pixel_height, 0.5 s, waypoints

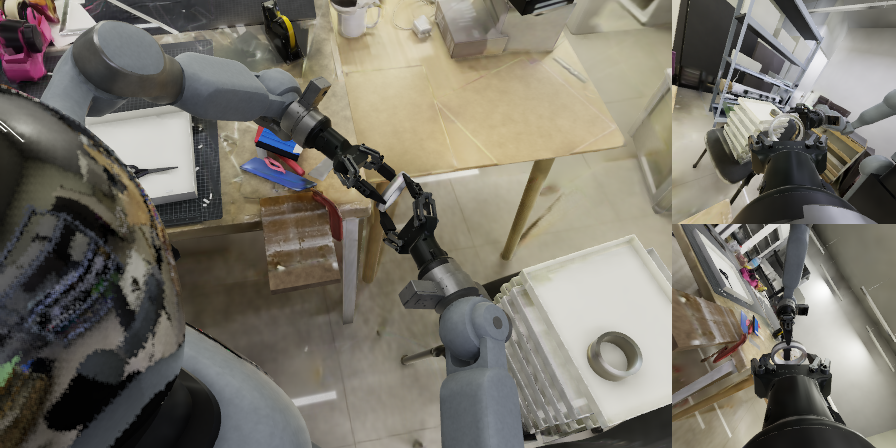R 102 783 542, -35 9 93, 44 -86 25, 82. L 105 785 543, 77 21 -61, -47 -47 -75, 83. Camera 950, 0 86 52, 100 0 0

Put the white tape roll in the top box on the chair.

R392192169500500500460 L393193164500500500519
